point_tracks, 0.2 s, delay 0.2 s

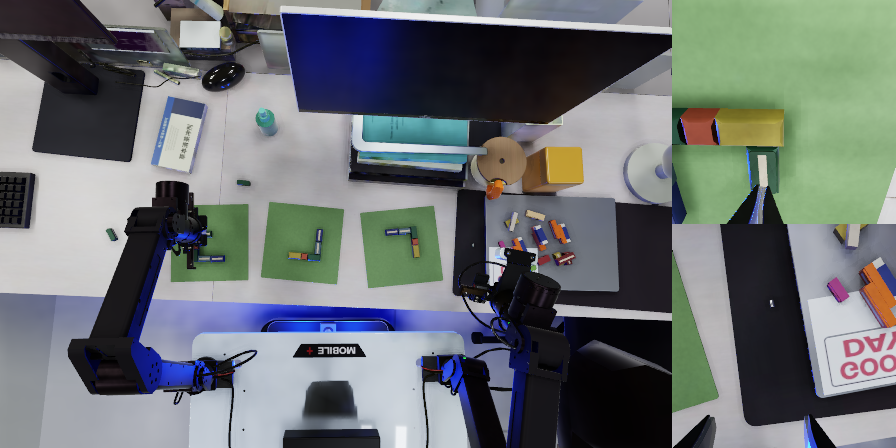R 337 120 817, 6 -32 95, 98 19 0, 44. L -324 22 916, 0 10 100, -3 -99 10, 0. Camera 958, 3 -9 -100
0: (511.2, 308.6, 0.704)
1: (476.1, 276.5, 0.818)
2: (504.8, 282.0, 0.817)
10: (183.1, 228.8, 0.797)
11: (203.3, 228.8, 0.917)
12: (203.3, 236.9, 0.915)

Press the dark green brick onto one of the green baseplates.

0: (511.2, 308.5, 0.704)
1: (476.0, 276.5, 0.817)
2: (504.8, 282.0, 0.817)
10: (185.9, 230.4, 0.816)
11: (205.3, 231.6, 0.936)
12: (205.3, 239.6, 0.934)
